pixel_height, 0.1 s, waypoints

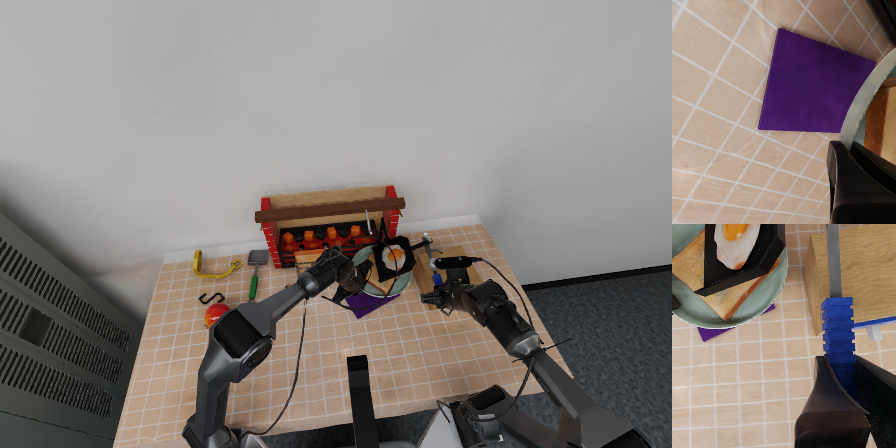R 241 730 386, -5 85 52, 100 0 9, 18. L 40 820 459, 28 92 26, 67 -38 63, 3. Camera 939, -2 76 65, 100 3 0

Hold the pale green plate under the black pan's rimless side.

R443294217501500499482 L359288119500500500497
